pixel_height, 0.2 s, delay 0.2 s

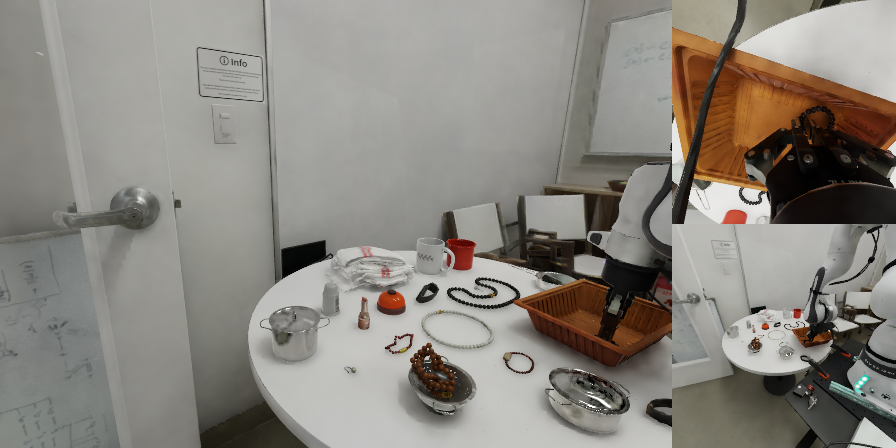R 539 377 599, -5 100 7, -71 1 -70, 12. Camera 403, 0 25 97, 100 -1 0

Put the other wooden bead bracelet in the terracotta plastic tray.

R603335024500502501513
